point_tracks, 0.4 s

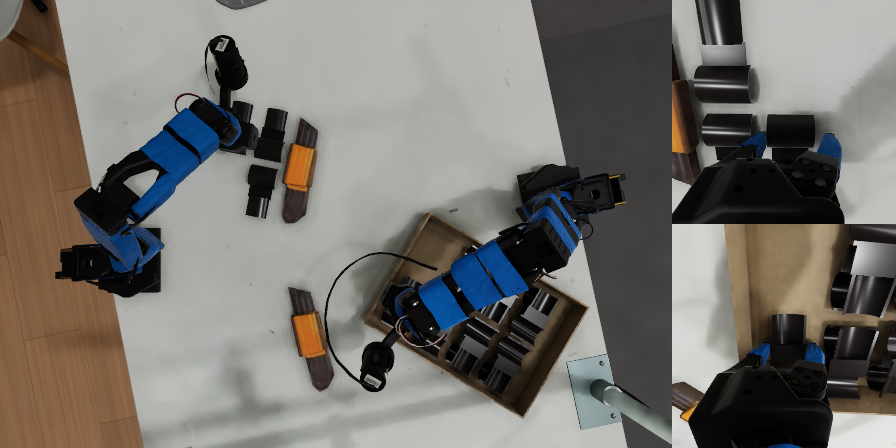R 103 117 691, -3 3 100, 88 48 1, 40. L -152 -128 695, 3 -1 100, -98 -20 2, 49. Camera 710, -1 -2 -100
0: (420.7, 313.7, 0.571)
1: (386.7, 291.5, 0.691)
2: (421.1, 310.2, 0.691)
10: (213.0, 124.3, 0.575)
11: (214.3, 136.1, 0.696)
12: (258.4, 144.8, 0.694)

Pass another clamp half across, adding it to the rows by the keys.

0: (420.2, 316.5, 0.558)
1: (393.8, 295.6, 0.678)
2: (416.1, 308.0, 0.678)
10: (208.5, 137.3, 0.543)
11: (218.3, 138.2, 0.665)
12: (262.5, 151.4, 0.660)
